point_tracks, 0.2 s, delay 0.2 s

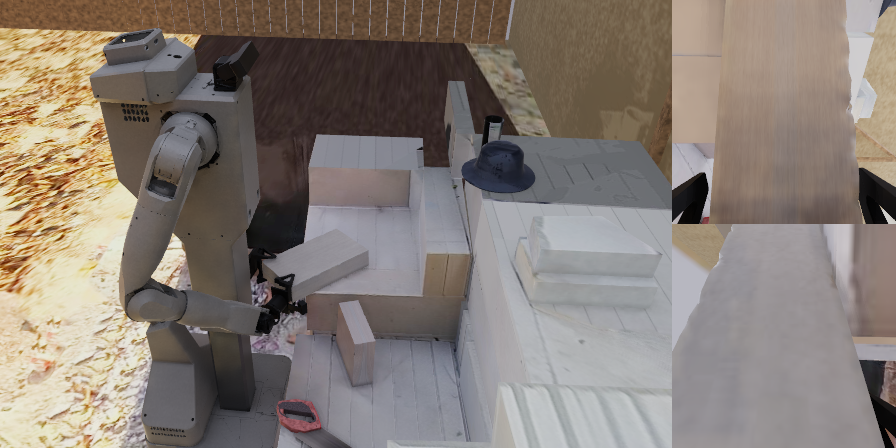R -156 225 2126, 44 -49 75, 2 84 54, 90. L -233 161 2221, 96 13 -24, -2 -84 -54, 90. Camera 1608, 0 -83 -56
0: (275.3, 306.3, 2.036)
1: (291.8, 274.3, 2.096)
2: (293.6, 298.3, 2.156)
10: (244.4, 262.0, 2.250)
11: (272.8, 254.9, 2.191)
12: (275.0, 278.4, 2.251)

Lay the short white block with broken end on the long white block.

0: (272.0, 308.0, 2.016)
1: (288.9, 275.7, 2.077)
2: (290.8, 300.0, 2.136)
10: (235.5, 259.8, 2.257)
11: (263.4, 252.6, 2.197)
12: (266.0, 276.1, 2.256)
